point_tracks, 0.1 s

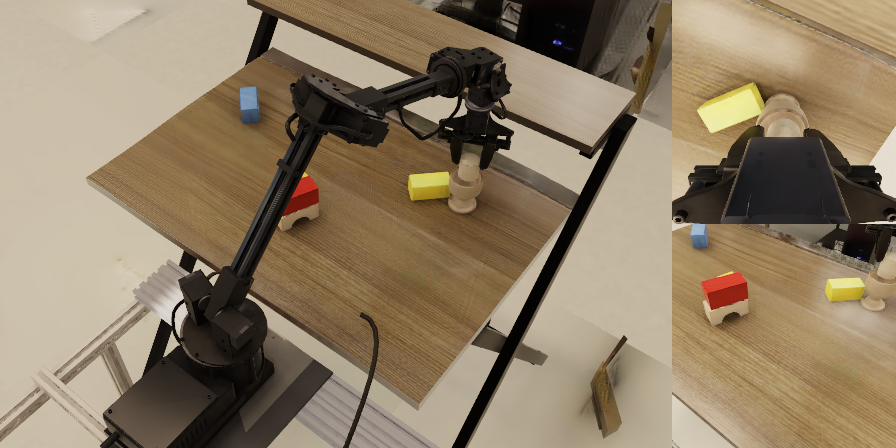R 193 -97 1056, 2 67 75, 96 19 -20, 28. Camera 824, -1 -66 -75
0: (481.5, 88.4, 0.966)
1: (454.5, 153.0, 1.060)
2: (488.1, 158.8, 1.051)

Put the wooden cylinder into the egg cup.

0: (477.1, 103.2, 0.981)
1: (460.1, 167.3, 1.072)
2: (473.9, 169.8, 1.068)
